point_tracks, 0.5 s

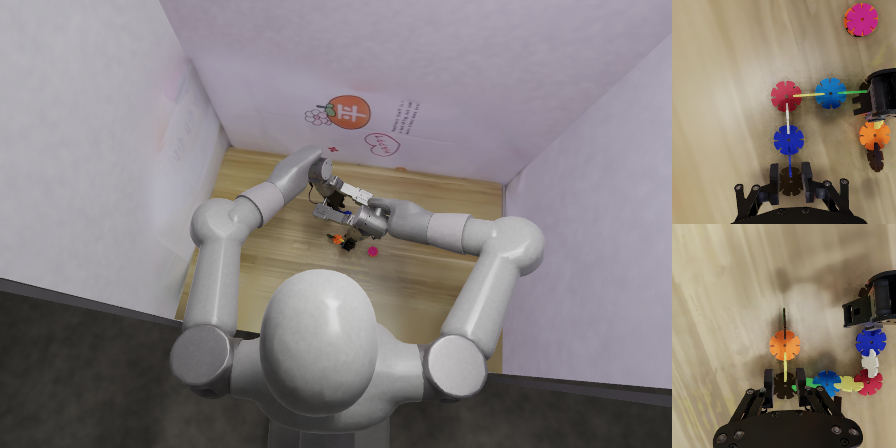R 32 52 1264, -24 22 94, 38 -87 30, 22. L 12 -50 1299, 29 41 86, -37 88 -30, 22. Camera 1261, 0 -32 -95
0: (357.0, 232.5, 1.151)
1: (343.6, 245.9, 1.258)
2: (348.4, 234.4, 1.271)
10: (328.7, 191.0, 1.196)
11: (337.4, 214.2, 1.293)
12: (342.1, 203.3, 1.306)

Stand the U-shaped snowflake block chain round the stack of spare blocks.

0: (355.7, 233.6, 1.166)
1: (342.6, 246.8, 1.273)
2: (347.4, 235.3, 1.286)
10: (329.9, 193.4, 1.209)
11: (338.3, 216.3, 1.307)
12: (343.0, 205.3, 1.319)
